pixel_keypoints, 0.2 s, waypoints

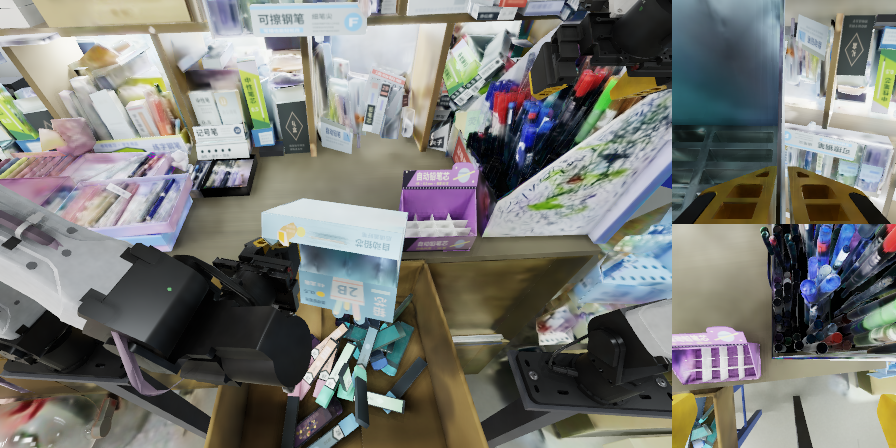R 336 -185 405, 5 23 97, 100 4 -6, 94. L -73 28 424, 29 -57 77, -96 -13 26, 3. Camera 499, -2 -69 -72

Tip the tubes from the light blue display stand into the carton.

R834177500 L407622474446522478459526483
